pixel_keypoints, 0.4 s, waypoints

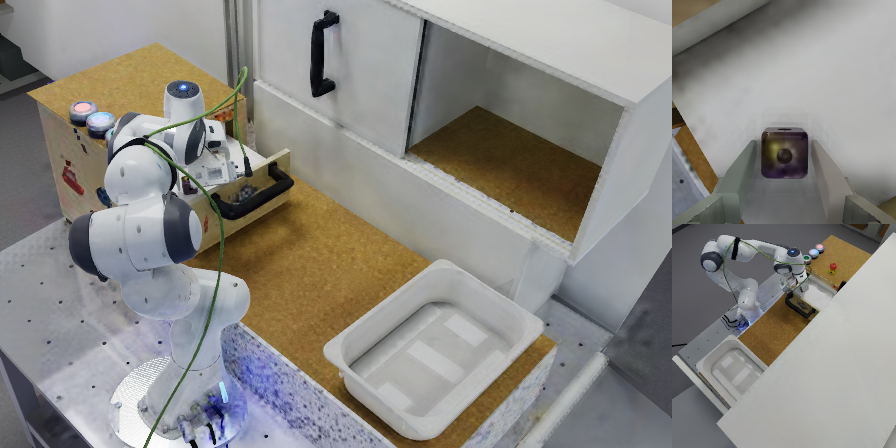R -365 -99 1853, -12 56 82, 95 -17 25, 47. Camera 1294, 5 -76 -65

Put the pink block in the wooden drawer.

R353394501335444498375436502
